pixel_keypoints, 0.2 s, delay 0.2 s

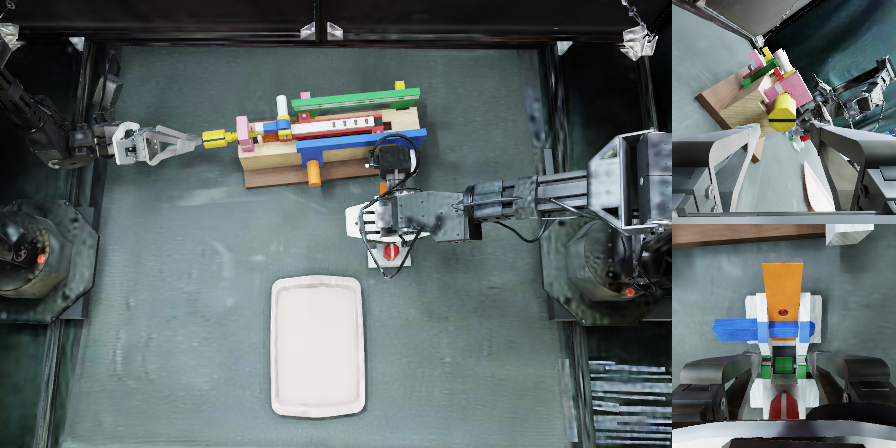R 89 8 994, -2 8 100, 100 -4 2, 40. L -233 -133 964, 99 -10 4, 6 30 -95, 42. Camera 993, 1 -25 -97

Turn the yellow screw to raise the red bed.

R568470414552482425564482424 L286390500356384498362375502
